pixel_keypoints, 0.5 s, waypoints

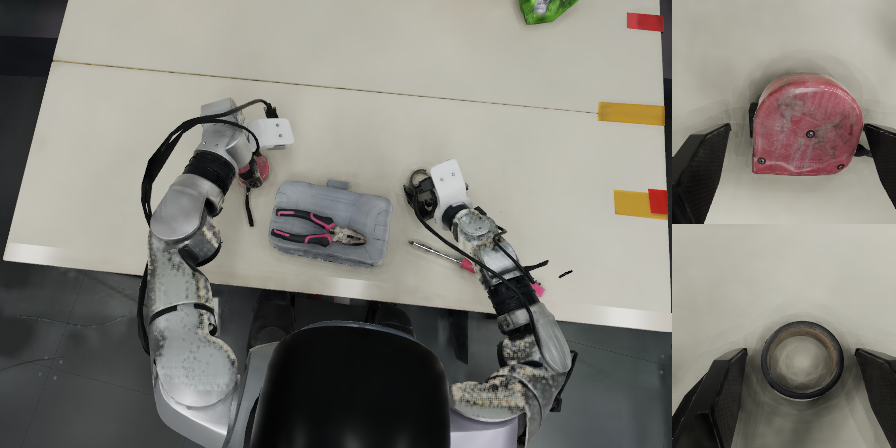R 157 -73 778, -33 -56 76, 91 -40 10, 60. L -151 -105 774, 4 20 98, 29 93 -21, 74. Camera 755, 1 -21 -98

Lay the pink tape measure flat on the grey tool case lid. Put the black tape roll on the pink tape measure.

R622495499574448501600431497 L399373500421437504413387496
